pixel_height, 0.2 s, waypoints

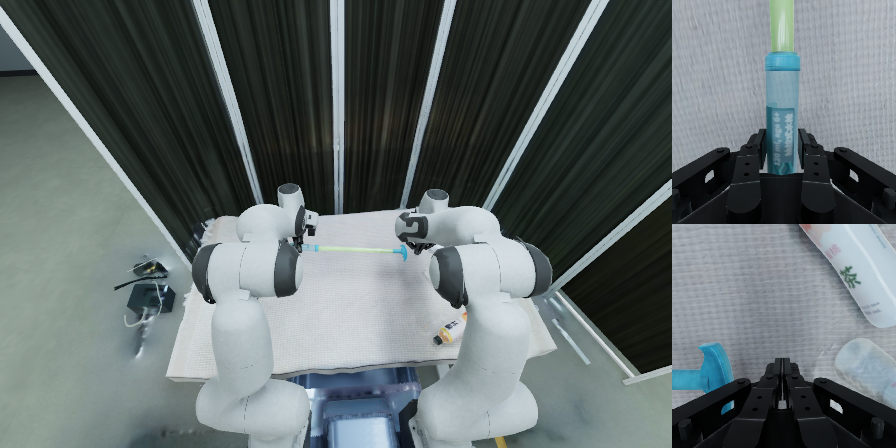R 315 1017 692, 0 100 0, 100 0 -4, 1. L -173 1005 716, 0 100 -1, -7 -1 -100, 28. Camera 1116, -2 77 64, 100 2 0

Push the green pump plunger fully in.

R411251098500500500499 L300246111500500500472
